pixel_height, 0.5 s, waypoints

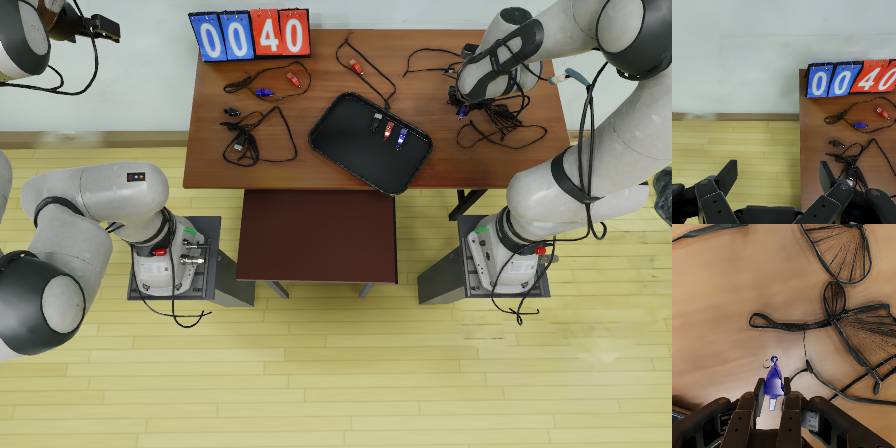R 400 985 677, 0 100 0, 98 0 -21, 24. L -505 649 619, -2 88 47, 100 1 1, 89. Camera 1048, 1 95 30, 100 -1 0

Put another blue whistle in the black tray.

R454116064501432500476
